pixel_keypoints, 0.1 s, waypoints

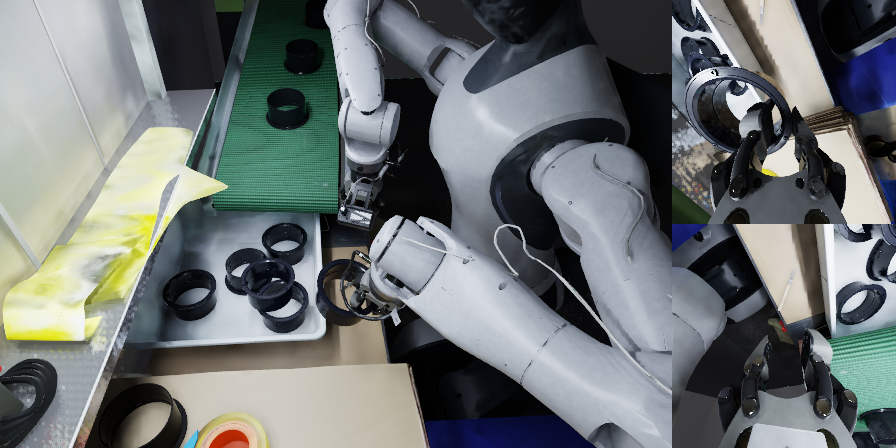R 54 -14 933, -3 73 68, -95 -23 20, 42. L 64 150 775, -16 43 89, 84 53 -10, 18. Camera 818, 0 -76 -65

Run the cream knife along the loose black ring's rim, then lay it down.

R527446534536511534509500534 L548601488533628494525617491
